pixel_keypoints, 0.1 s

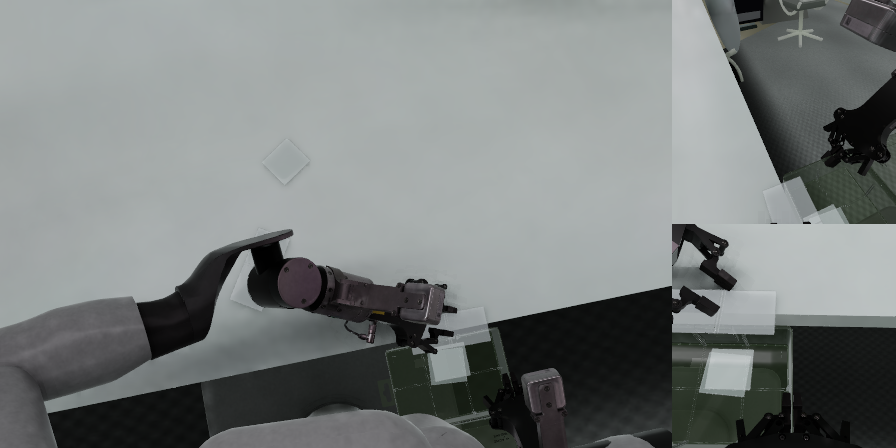R 237 215 1106, -14 -56 82, 98 -20 3, 1. L 143 129 1086, 81 25 53, -17 97 -18, 24. Camera 1109, 0 -17 -99

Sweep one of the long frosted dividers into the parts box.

R703838500667737500678733500 L537642501604694502609640503
